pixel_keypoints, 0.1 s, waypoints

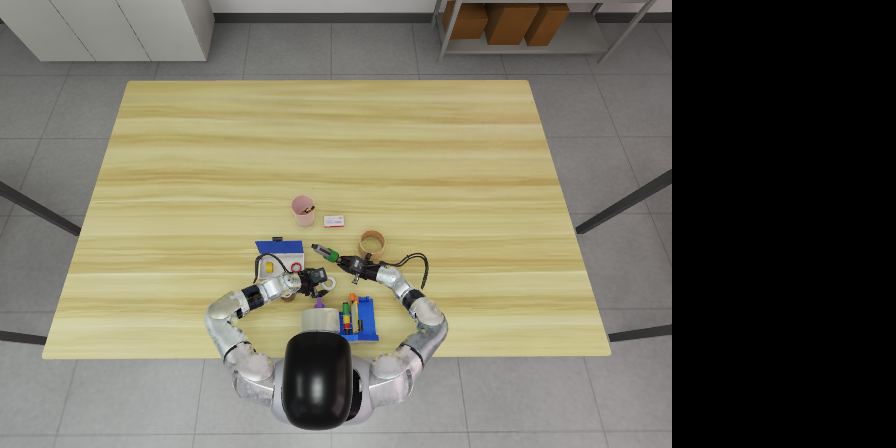R 19 116 1066, -83 -22 52, -36 91 -19, 20. L -41 183 1081, 59 10 80, -35 -86 37, 58. Camera 1101, 0 -40 -92

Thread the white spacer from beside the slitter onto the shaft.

R540573499507551498505561502 L464589513485568514493606511
